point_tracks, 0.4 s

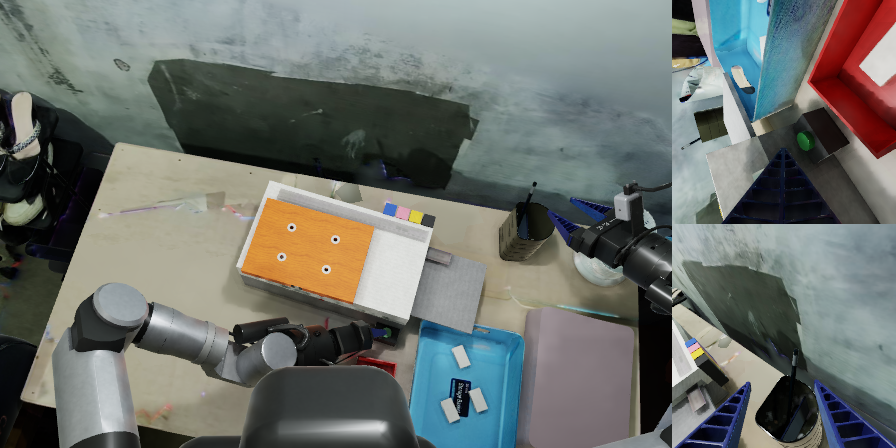R 425 -31 1080, -55 -56 63, 84 -40 38, 60. L 93 218 1146, 79 0 62, -55 45 70, 0. Camera 1221, 2 -36 -93
0: (618.5, 244.6, 1.005)
1: (548.8, 215.8, 1.065)
2: (578.1, 199.3, 1.095)
10: (335.1, 341.8, 1.071)
11: (379.7, 335.7, 1.153)
12: (385.9, 332.4, 1.139)

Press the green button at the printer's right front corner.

0: (618.5, 244.6, 1.005)
1: (548.7, 215.9, 1.065)
2: (578.2, 199.2, 1.095)
10: (338.2, 340.9, 1.080)
11: (381.5, 334.4, 1.163)
12: (387.7, 331.1, 1.149)
